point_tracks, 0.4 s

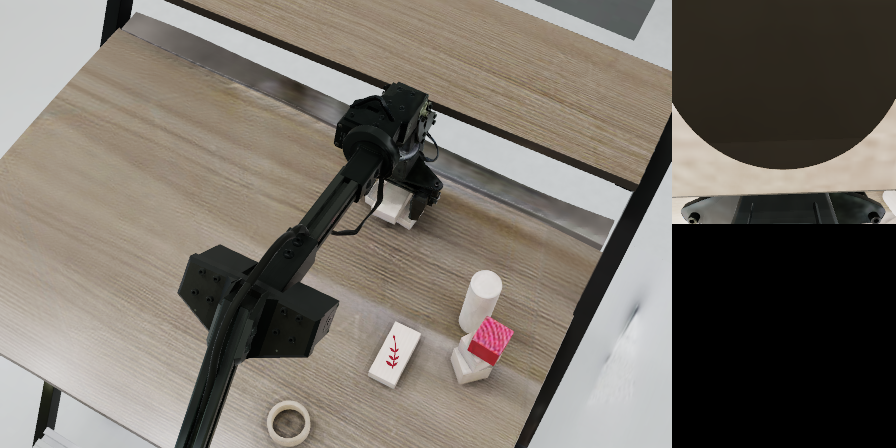R 61 -32 933, 0 48 88, 87 43 -24, 55. Camera 841, 0 -48 -88
0: (399.9, 129.4, 0.828)
1: (362.3, 179.3, 0.942)
2: (424.4, 208.6, 0.924)

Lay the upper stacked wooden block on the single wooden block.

0: (401.5, 107.0, 0.790)
1: (362.2, 160.8, 0.905)
2: (427.8, 191.3, 0.887)
